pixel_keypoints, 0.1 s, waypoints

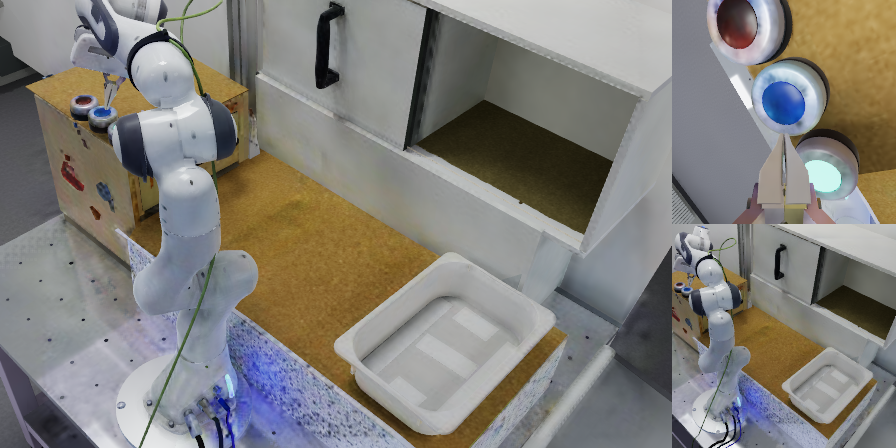R -541 -284 1739, -36 80 47, 87 12 48, 0. Camera 1247, 5 -75 -66

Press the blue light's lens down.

R280251508263317507274321509
